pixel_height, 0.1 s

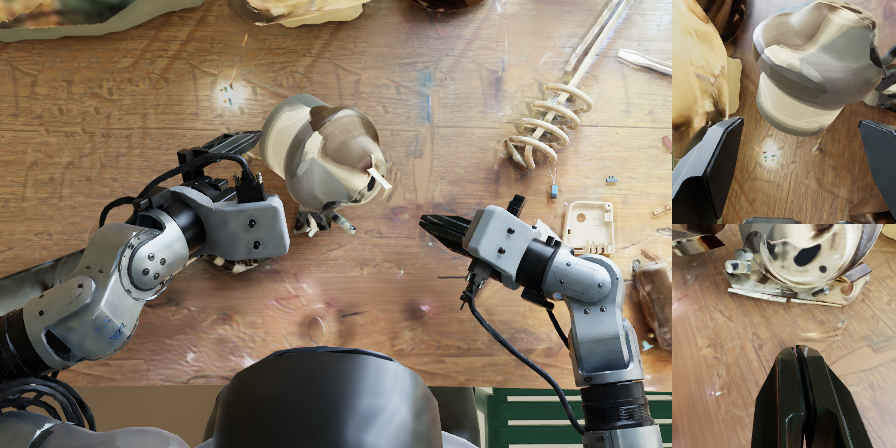R 105 816 86, -83 40 39, 43 1 90, 0. L -65 739 125, 55 67 51, 12 54 -84, 68. Camera 865, 1 99 10, 100 -1 0

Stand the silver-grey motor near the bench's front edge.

R435219051501501503500 L262163106508503528512
